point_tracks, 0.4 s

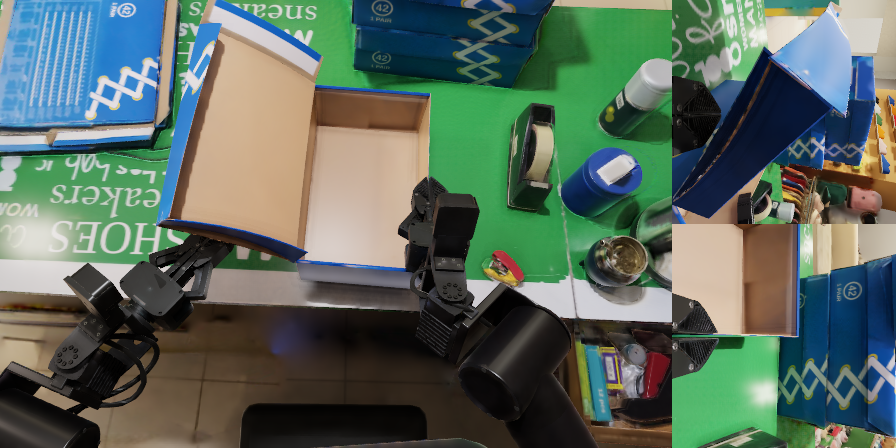R 146 -57 753, 7 -67 74, 100 7 -3, 3. L -153 1 677, 59 -68 43, 81 51 -29, 0. Camera 797, 0 -34 -94
0: (434.8, 240.8, 0.665)
1: (421.1, 187.5, 0.754)
2: (435.4, 188.5, 0.753)
10: (166.3, 287.2, 0.625)
11: (234.1, 228.4, 0.674)
12: (223.7, 221.2, 0.680)

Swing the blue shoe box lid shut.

0: (435.0, 240.7, 0.665)
1: (422.1, 187.5, 0.754)
2: (434.8, 188.3, 0.753)
10: (168.6, 284.2, 0.608)
11: (239.6, 225.5, 0.656)
12: (229.2, 218.2, 0.663)
